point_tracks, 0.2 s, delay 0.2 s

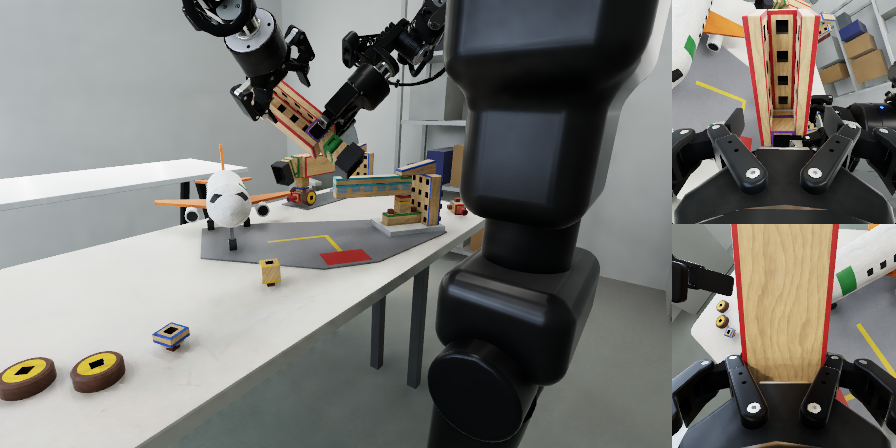R -36 -157 695, -69 72 -7, 3 12 99, 64. L -80 -211 645, 22 28 93, 66 -75 7, 82. Camera 296, 0 -96 -29
0: (360.6, 94.6, 0.704)
1: (314.6, 131.3, 0.654)
2: (318.1, 146.8, 0.737)
10: (261.8, 52.4, 0.532)
11: (309.4, 80.5, 0.648)
12: (269.9, 123.3, 0.641)

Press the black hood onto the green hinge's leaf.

0: (360.6, 94.8, 0.703)
1: (315.5, 135.4, 0.673)
2: (317.3, 143.7, 0.717)
10: (268.9, 64.2, 0.555)
11: (313.9, 89.0, 0.671)
12: (275.2, 131.2, 0.663)
